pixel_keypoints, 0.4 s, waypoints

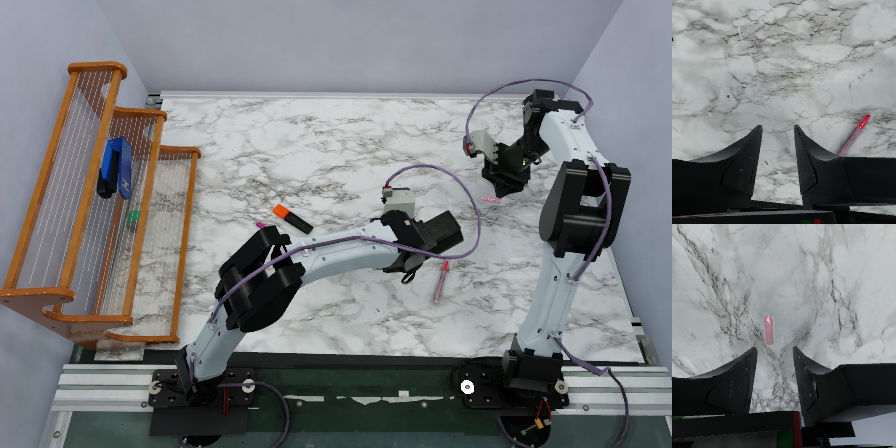R 381 -88 1077, -34 40 85, 19 -86 48, 46. L 108 67 976, -8 -12 99, 100 -6 7, 38. Camera 951, 0 -49 -87

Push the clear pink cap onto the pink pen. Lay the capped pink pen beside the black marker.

R699404500663463498663425502 L591573493604564486573557500
